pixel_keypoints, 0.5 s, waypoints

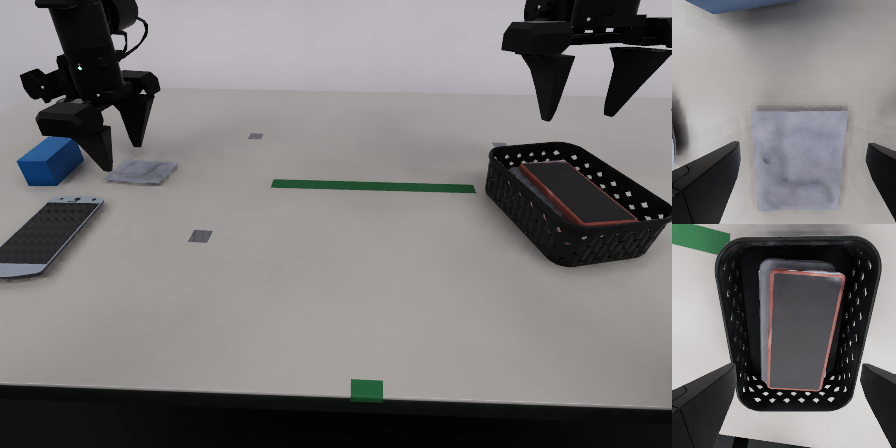R 276 -130 461, 2 89 46, 98 -11 16, 79. L -309 -106 593, -2 81 58, 14 -58 81, 77. Camera 302, 1 -81 -59

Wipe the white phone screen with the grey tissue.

R771168521700351519781342518 L266280515309383515272429509
